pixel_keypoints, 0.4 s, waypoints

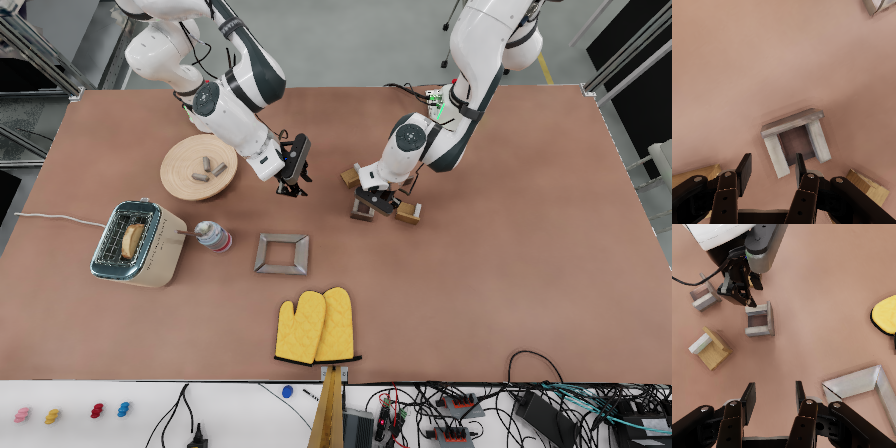R -90 -111 783, 44 37 82, -28 92 -26, 44. L 134 -66 918, -11 37 92, -84 -54 12, 48. Camera 931, -1 -35 -94

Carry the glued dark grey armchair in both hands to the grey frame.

R466421563490441551485464552 L555445497534459496547484489
